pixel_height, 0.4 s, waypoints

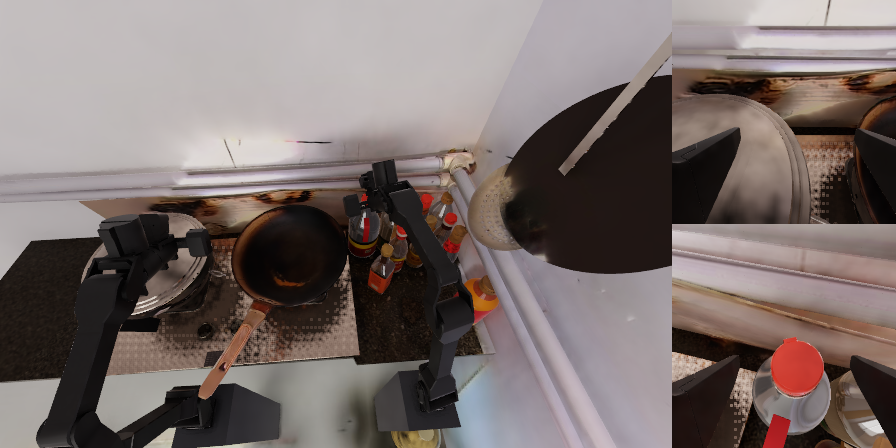R 90 611 578, -23 68 70, 95 1 30, 84. L -394 528 393, -5 49 87, 100 0 6, 86. Camera 885, -1 79 62, 100 2 0

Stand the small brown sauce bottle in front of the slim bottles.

R383224296518500505501 L183232357
